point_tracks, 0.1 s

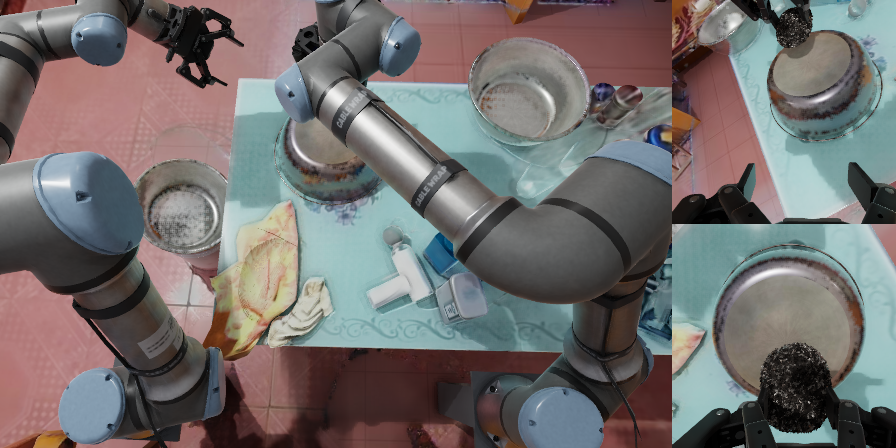R 19 -235 934, 6 42 90, 63 -71 29, 53. L -221 -344 946, 67 23 70, -42 90 10, 87. Camera 993, 0 -31 -95
0: (342.5, 72.8, 0.826)
1: (334.2, 125.0, 0.923)
2: (355.5, 103.3, 0.945)
10: (183.5, 36.0, 0.862)
11: (224.6, 88.8, 0.952)
12: (244.1, 42.3, 0.941)

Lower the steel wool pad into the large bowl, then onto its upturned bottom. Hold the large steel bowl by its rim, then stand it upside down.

0: (330.5, 85.9, 0.869)
1: (329.3, 128.8, 0.973)
2: (338.8, 119.1, 0.983)
10: (182.3, 34.8, 0.858)
11: (223.6, 88.0, 0.947)
12: (243.2, 41.2, 0.937)
